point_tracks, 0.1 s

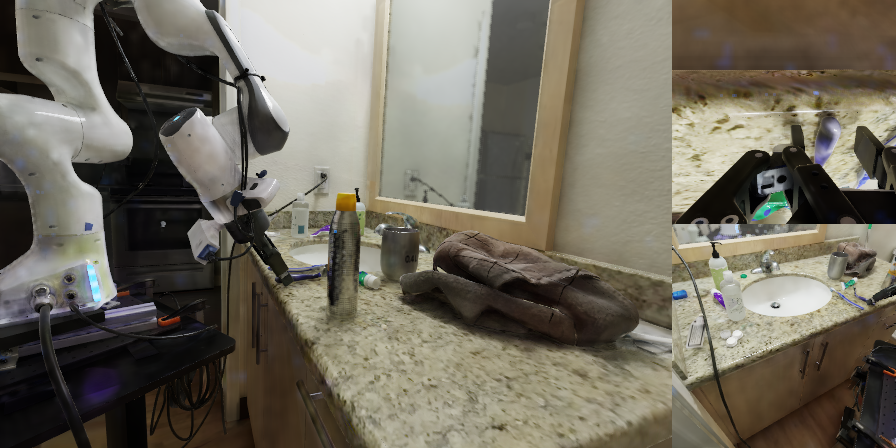R -108 105 678, 40 78 48, -45 -28 85, 43. Camera 219, 4 -99 -14
0: (252.4, 229.9, 0.621)
1: (288.2, 281.9, 0.651)
2: (278.4, 269.0, 0.705)

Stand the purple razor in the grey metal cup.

0: (252.4, 229.9, 0.621)
1: (287.8, 281.4, 0.653)
2: (278.6, 269.4, 0.703)
